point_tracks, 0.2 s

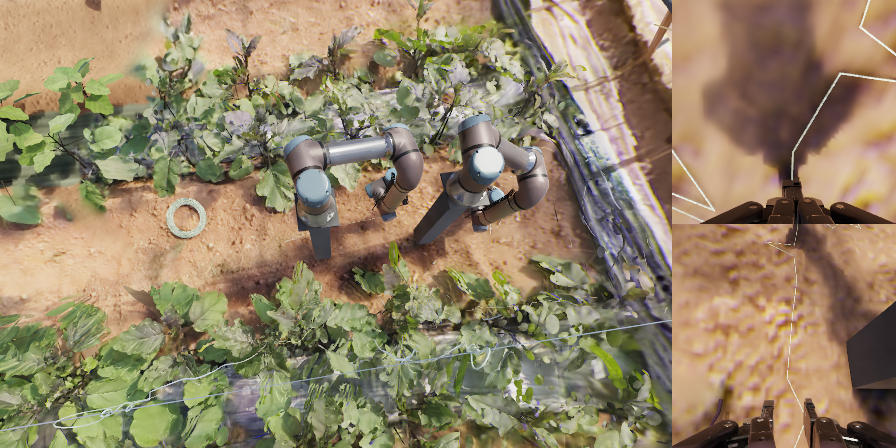R 399 -139 1982, 38 32 87, 13 91 -40, 27. L 898 -114 2139, 16 10 98, -45 -88 16, 1. Camera 2102, 0 -30 -95
0: (401.5, 191.0, 1.878)
1: (405.2, 195.9, 1.991)
2: (406.9, 203.1, 1.972)
10: (487.3, 202.3, 2.021)
11: (481.1, 204.0, 2.141)
12: (482.8, 206.9, 2.138)

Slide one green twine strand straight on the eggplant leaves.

0: (401.4, 190.9, 1.878)
1: (405.2, 196.0, 1.991)
2: (406.9, 203.1, 1.973)
10: (489.8, 200.8, 2.020)
11: (481.4, 203.9, 2.140)
12: (483.1, 206.7, 2.136)
